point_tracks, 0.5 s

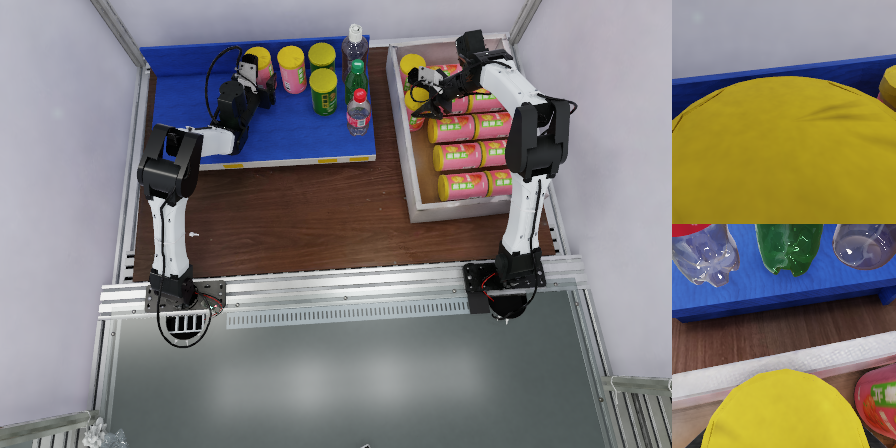R 217 -325 1095, -70 15 70, 10 -94 31, 69. L -203 -411 1119, 27 -84 47, 96 26 -10, 68. Camera 1031, -1 -32 -95
0: (457.0, 85.7, 1.011)
1: (415.9, 117.5, 1.081)
2: (417.3, 89.2, 1.109)
10: (245.8, 105.2, 1.063)
11: (277.5, 78.0, 1.114)
12: (247.1, 71.0, 1.123)

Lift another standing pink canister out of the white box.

0: (461.6, 73.9, 0.966)
1: (418.8, 106.7, 1.037)
2: (420.1, 80.6, 1.063)
10: (242.0, 109.3, 1.045)
11: (276.0, 81.4, 1.095)
12: (241.8, 73.5, 1.105)
